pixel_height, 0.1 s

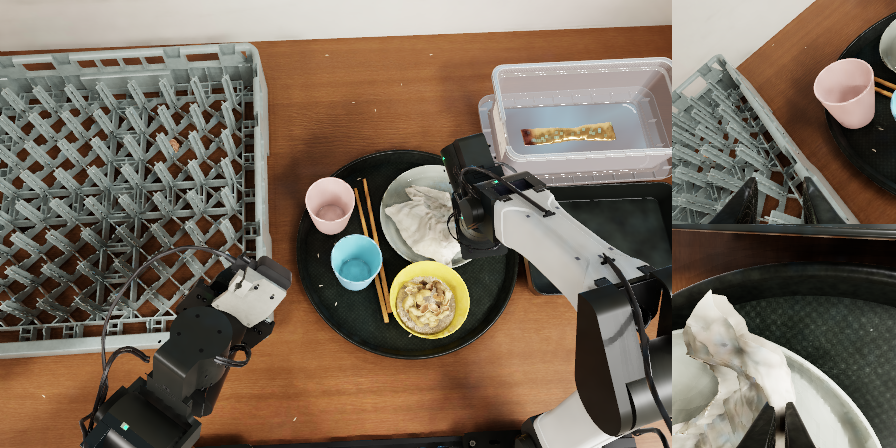R 220 838 322, 18 95 25, 12 23 -97, 6. L -113 676 211, 22 41 89, 79 45 -41, 23. Camera 885, 0 93 37, 100 0 0

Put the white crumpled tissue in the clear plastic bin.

R480212080506500502494 L248265209500500500499
